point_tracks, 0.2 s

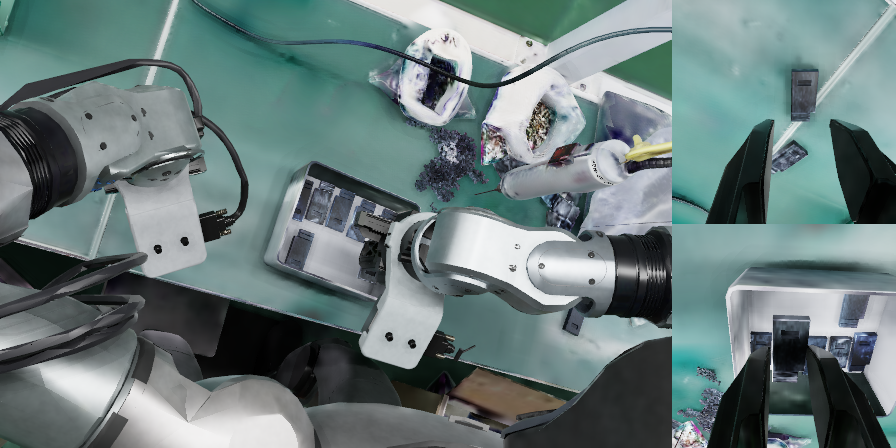R 38 32 659, -32 10 94, -90 -35 -27, 18. L -173 -44 623, -33 9 94, -90 27 -34, 32. Camera 689, 32 -8 -94
0: (437.4, 250.6, 0.546)
1: (396.0, 265.5, 0.664)
2: (359.3, 251.5, 0.654)
10: (146.6, 146.1, 0.510)
11: (105.2, 180.3, 0.614)
12: (165.3, 165.4, 0.632)

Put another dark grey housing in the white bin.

0: (437.8, 251.0, 0.545)
1: (392.5, 264.3, 0.662)
2: (361.2, 252.5, 0.653)
10: (143.9, 147.7, 0.511)
11: (102.2, 182.3, 0.615)
12: (162.1, 167.1, 0.633)
